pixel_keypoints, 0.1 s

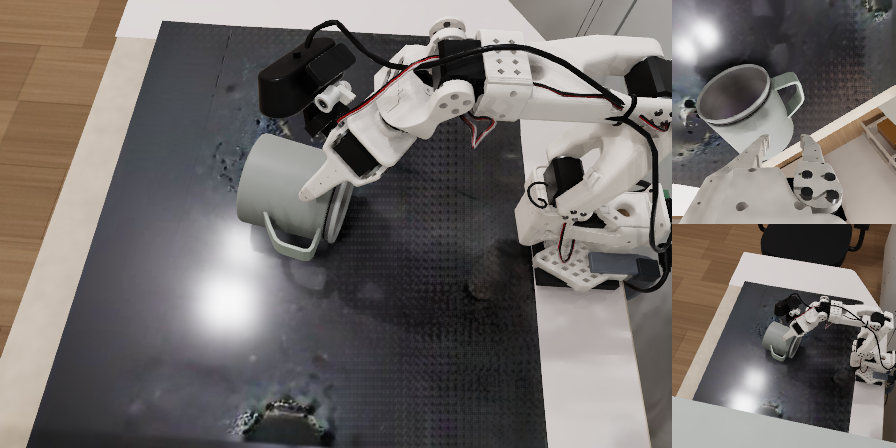R -12 -37 467, -54 38 75, -52 56 -65, 27. Camera 526, 0 -45 -89

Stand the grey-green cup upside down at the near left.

R554340486485436489461483498
